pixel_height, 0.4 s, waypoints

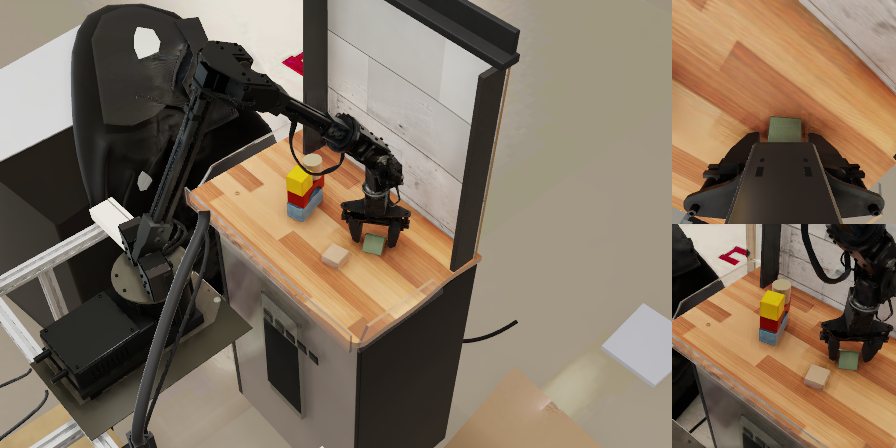R 59 957 870, 2 100 0, 98 -2 -20, 46. Camera 980, 0 73 68, 100 0 0

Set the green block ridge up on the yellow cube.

R375235023500499500474
